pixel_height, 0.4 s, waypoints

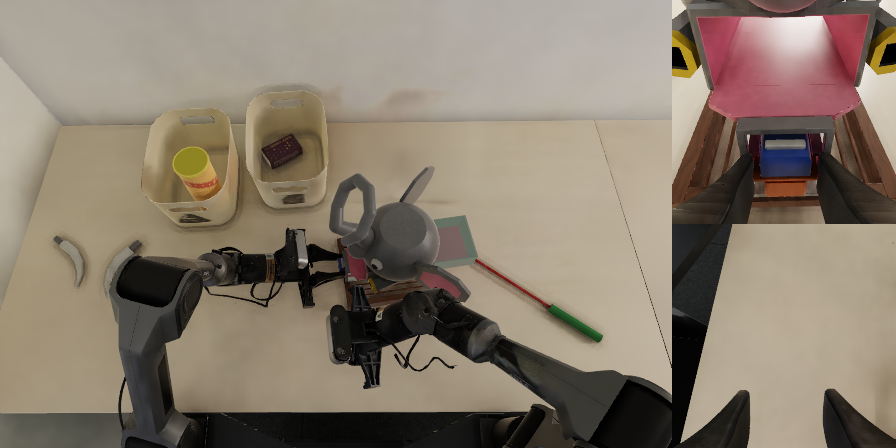R -4 776 127, -57 82 -8, -13 0 99, 37. L -10 844 297, 92 35 15, 16 2 -99, 33. Camera 915, -1 91 42, 100 1 0

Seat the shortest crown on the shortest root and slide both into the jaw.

R340345140500500500501 L336266071500500500510
